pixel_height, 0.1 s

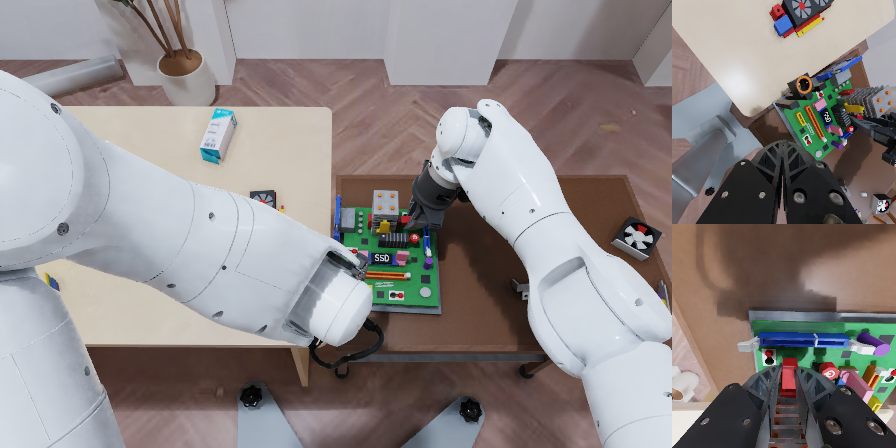R 148 759 466, -24 97 1, -4 0 -100, 16. L 17 677 259, 14 94 32, 53 -35 78, 0. Camera 814, 0 86 51, 100 0 0

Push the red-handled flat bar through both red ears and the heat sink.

R409220055500500501484 L347303137
